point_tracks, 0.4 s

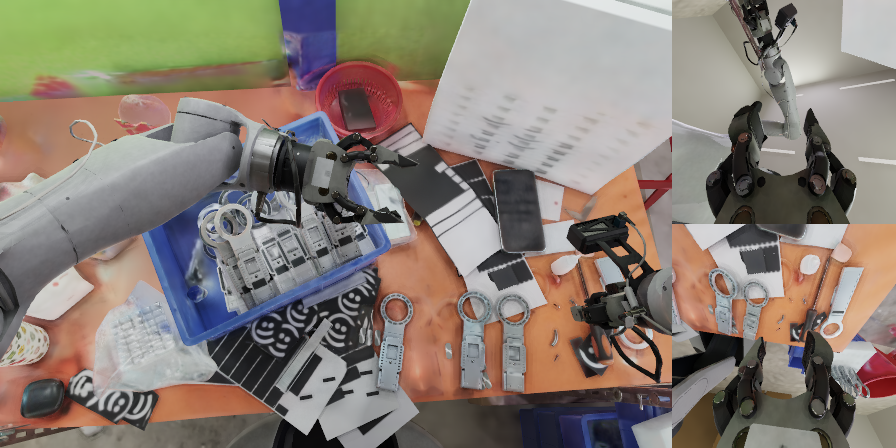R 381 125 717, -6 20 98, 97 -23 11, 54. L 79 -39 564, 97 23 -9, 23 -97 -4, 53. Camera 851, 0 -30 -95
0: (649.9, 305.0, 0.599)
1: (570.8, 314.7, 0.713)
2: (616.5, 302.1, 0.721)
10: (304.1, 167.5, 0.574)
11: (411.0, 159.5, 0.562)
12: (396.2, 221.1, 0.565)

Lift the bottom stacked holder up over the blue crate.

0: (687.8, 250.0, 0.644)
1: (613.0, 276.5, 0.754)
2: (656.1, 264.1, 0.761)
10: (303.9, 167.3, 0.574)
11: (410.9, 159.0, 0.562)
12: (395.9, 221.3, 0.565)
